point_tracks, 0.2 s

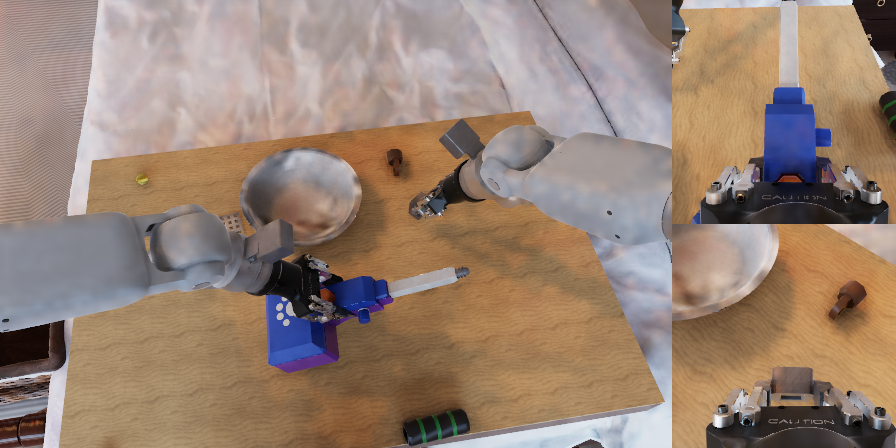R 159 -36 1009, -31 18 93, 70 -62 35, 38. L 21 123 845, 67 33 67, 11 84 -52, 42. Camera 977, 0 -53 -85
0: (453.3, 190.2, 0.897)
1: (410.3, 214.4, 0.998)
2: (430.2, 195.9, 1.019)
10: (294.4, 282.6, 0.765)
11: (351.5, 320.5, 0.829)
12: (346.7, 284.4, 0.861)

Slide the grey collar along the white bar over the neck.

0: (460.7, 196.0, 0.870)
1: (418.7, 221.6, 0.972)
2: (432.5, 205.6, 0.989)
10: (285.2, 287.2, 0.772)
11: (339.2, 324.1, 0.839)
12: (338.0, 296.1, 0.864)
